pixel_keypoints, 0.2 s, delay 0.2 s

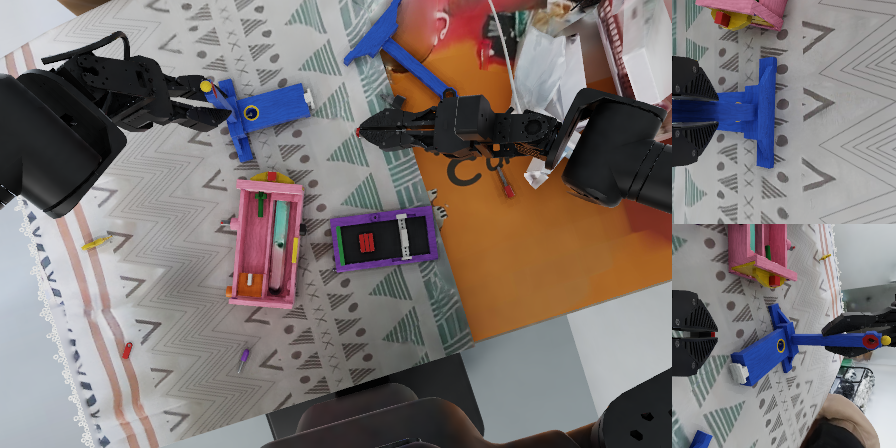R 56 -154 728, -85 -10 51, 11 -99 0, 5. L -185 -185 692, 48 -13 87, -27 -96 0, 20. Camera 808, 1 1 -100

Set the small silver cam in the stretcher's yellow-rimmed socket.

R571329476502353479503335478 L320311500381315500384334500
